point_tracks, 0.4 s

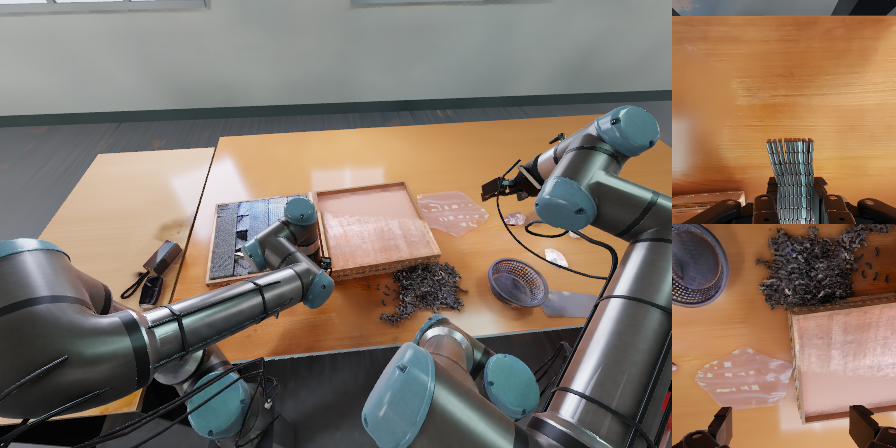R 409 -66 724, -6 23 97, -100 2 -7, 87. L -80 168 915, 1 65 76, -100 8 -6, 28. Camera 925, -1 -64 -76
0: (535.4, 179.2, 0.607)
1: (520.8, 197.1, 0.727)
2: (479.5, 197.7, 0.720)
10: (307.3, 256.0, 0.823)
11: (302.8, 278.2, 0.913)
12: (318.1, 276.8, 0.916)

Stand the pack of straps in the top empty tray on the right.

10: (315.1, 248.5, 0.840)
11: (314.3, 270.7, 0.930)
12: (320.6, 270.1, 0.932)
